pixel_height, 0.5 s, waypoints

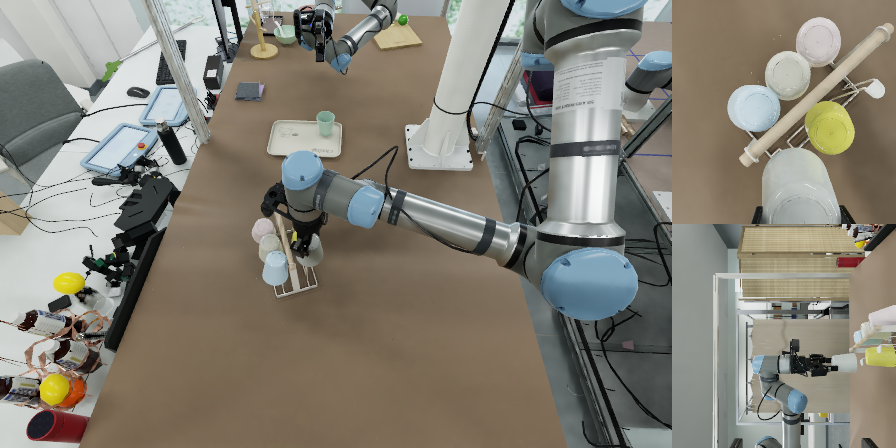R -53 576 1078, -5 1 -100, 1 100 0, 86. L -63 762 467, -1 100 9, 42 -8 90, 61. Camera 1013, 0 82 57, 100 -1 0

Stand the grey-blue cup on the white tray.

R318048438500500500501 L311183318526538546460
